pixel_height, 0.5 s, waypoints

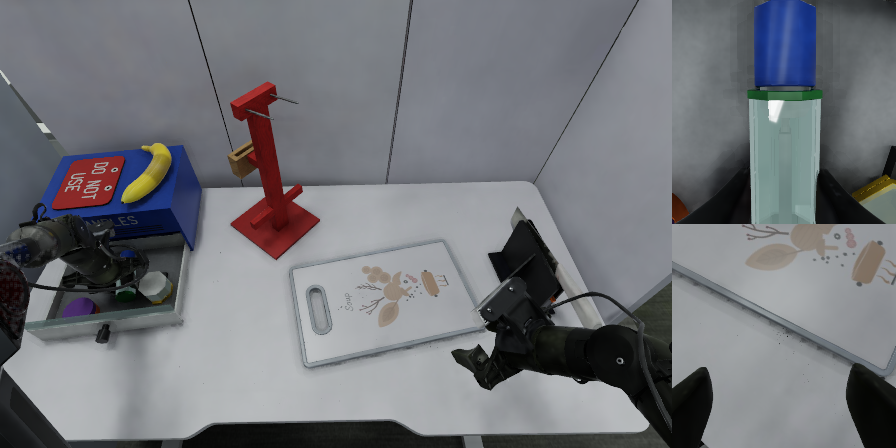R 204 550 216, -37 83 42, 75 1 66, 69. L -449 668 384, -5 99 15, 95 0 30, 33. Camera 699, -1 78 63, 100 2 0

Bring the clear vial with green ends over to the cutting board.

R447323168521497501483 L117277080501503499467
